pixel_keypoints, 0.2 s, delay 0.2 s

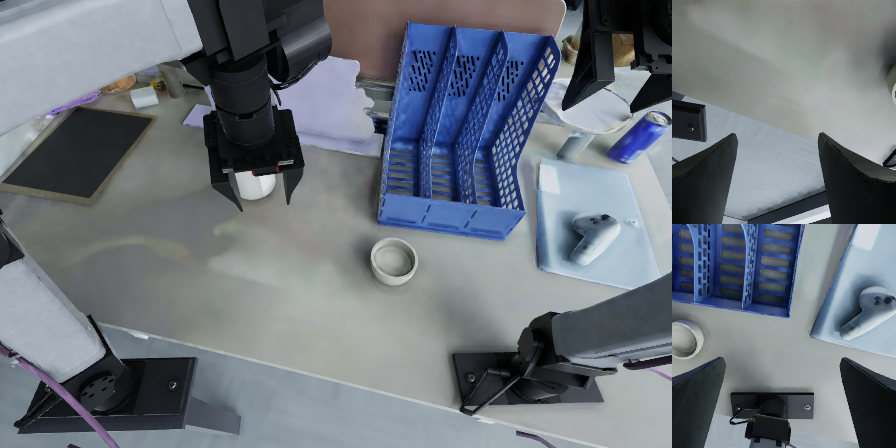R 335 -158 415, -4 9 100, 100 2 3, 87. L -100 -39 455, -8 44 90, 97 -17 17, 60. Camera 555, 2 -56 -83

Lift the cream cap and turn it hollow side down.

L465397562494471542444489544
